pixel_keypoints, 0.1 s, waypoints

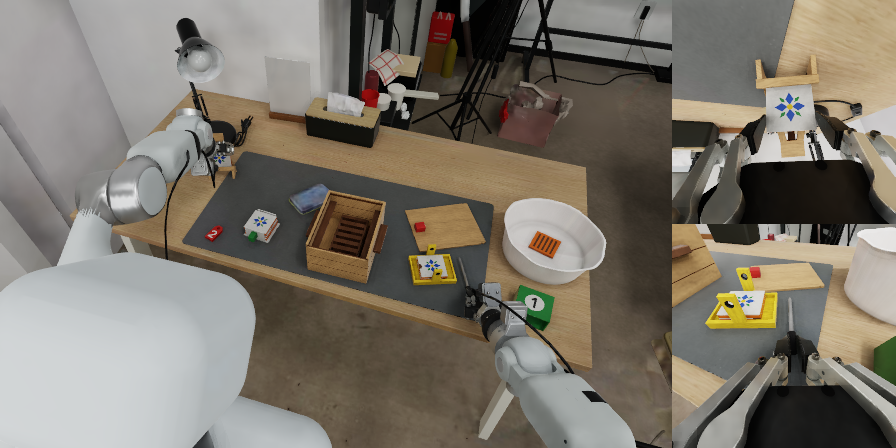R 329 164 1120, -4 -28 96, 100 -3 3, 12. L -353 -214 1371, -2 -4 100, -100 3 -2, 66. Camera 968, 0 -66 -75

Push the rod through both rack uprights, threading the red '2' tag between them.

R651634500629600501637599500 L373388501367395500400394501
